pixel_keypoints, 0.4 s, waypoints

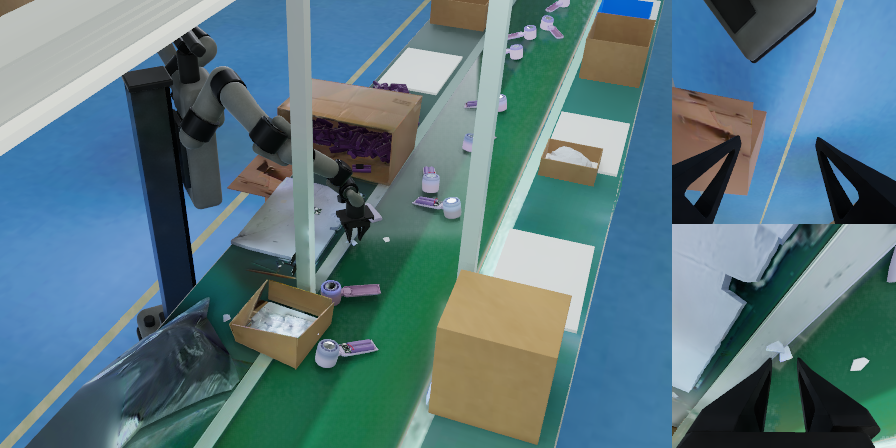R 56 42 2402, -1 82 58, 95 -18 27, 31. L -527 -313 2907, 0 81 59, -98 -12 15, 89. Base. Camera 1449, 0 -81 -58

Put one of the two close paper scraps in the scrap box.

R519476502511526503525522502 L356332500345372500373377500 B500500500
